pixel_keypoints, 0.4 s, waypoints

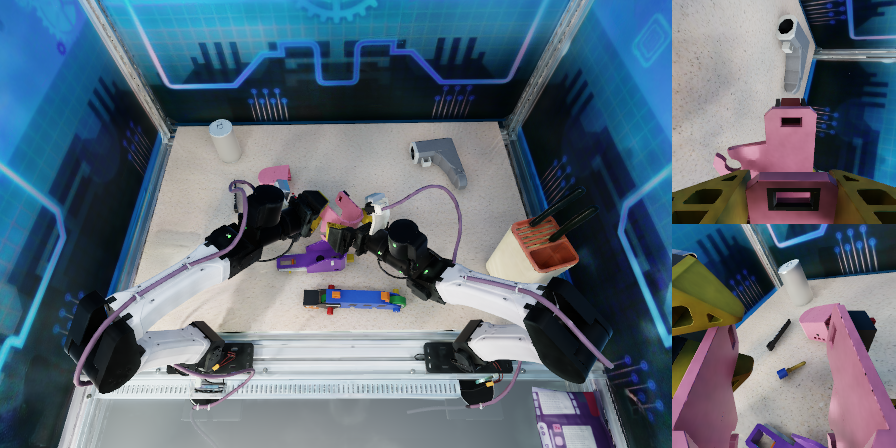R 20 -9 861, -71 -48 51, 68 -33 65, 91. L -31 -36 851, 68 -31 66, 34 -67 -67, 39. Camera 951, -2 -49 -87

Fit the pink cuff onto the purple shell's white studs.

R548535503490508499524483505 L445501500489466505483486495
